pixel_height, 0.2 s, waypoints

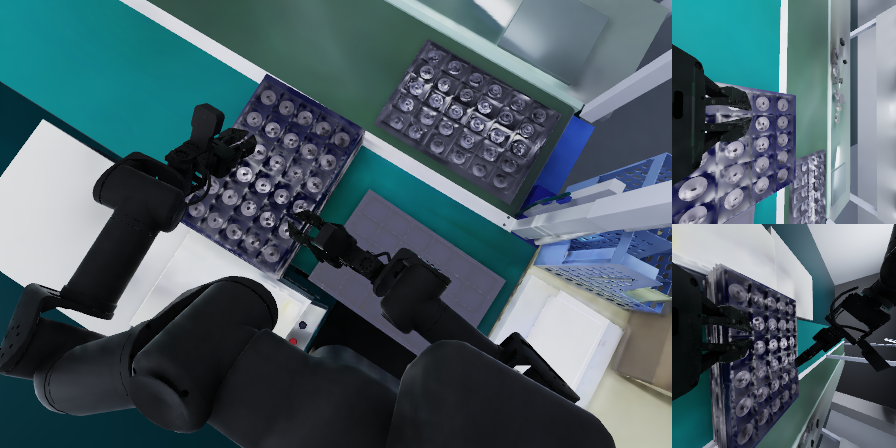R -98 884 109, -71 53 47, 56 1 83, 15. L -212 881 313, 34 75 57, 86 0 -51, 14. Camera 1024, 0 99 11, 100 0 0

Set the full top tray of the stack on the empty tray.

R294220142500500500499 L248138143500500500499
